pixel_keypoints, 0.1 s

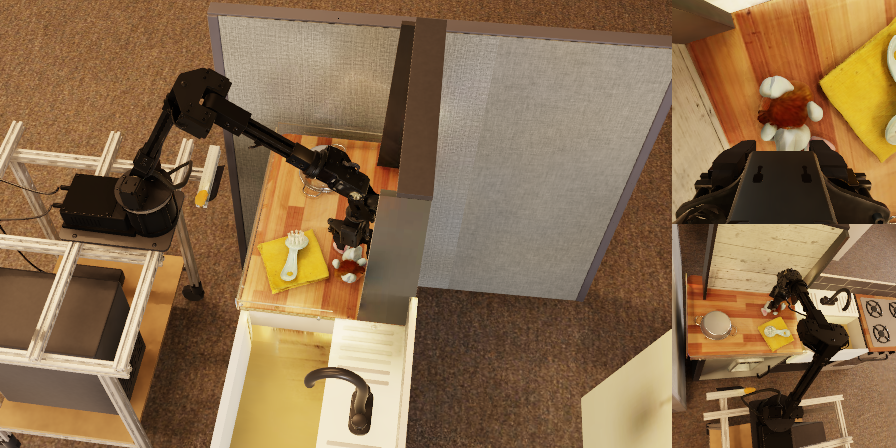R 35 38 1392, 2 58 82, -92 -31 24, 42. Camera 1209, 0 -57 -82

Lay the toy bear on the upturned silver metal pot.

R519477507524541511514536503
